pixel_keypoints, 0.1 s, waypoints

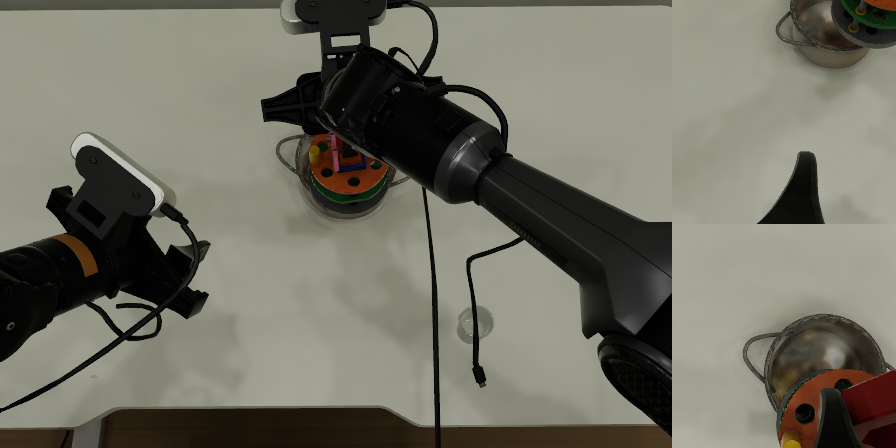R 11 -126 734, -6 -18 98, 99 -13 4, 46. L -152 8 683, 41 -21 89, 79 57 -23, 58. Camera 885, 0 -37 -93

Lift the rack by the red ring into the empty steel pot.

R521260529483272524536262524 L242563500369553499303476501
